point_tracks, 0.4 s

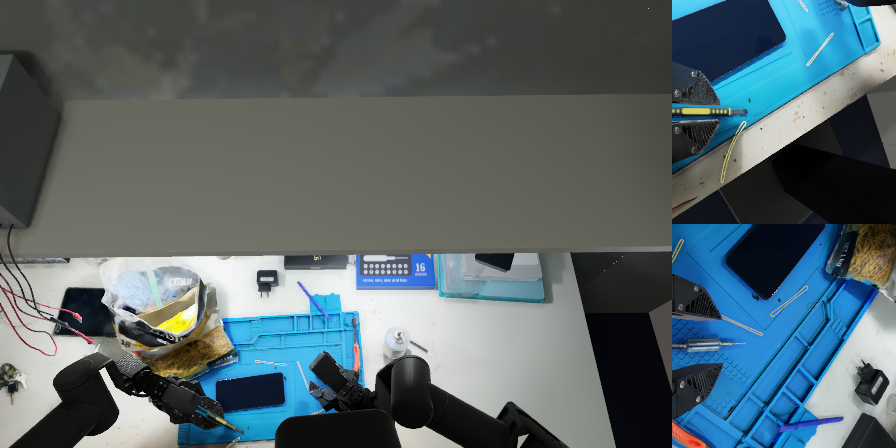R -29 356 1202, -41 2 91, 69 -65 32, 42. L -273 440 1161, 52 60 61, -43 80 -41, 16. Camera 1296, -1 -45 -89
0: (345.2, 390.2, 1.093)
1: (314.2, 386.0, 1.192)
2: (332.6, 366.2, 1.212)
10: (178.0, 397.9, 1.087)
11: (211.3, 426.1, 1.154)
12: (219.7, 411.1, 1.168)

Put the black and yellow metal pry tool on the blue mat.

0: (343.6, 389.9, 1.101)
1: (312.9, 385.7, 1.201)
2: (331.1, 366.3, 1.221)
10: (181.8, 399.4, 1.091)
11: (214.8, 427.3, 1.158)
12: (223.1, 412.3, 1.172)
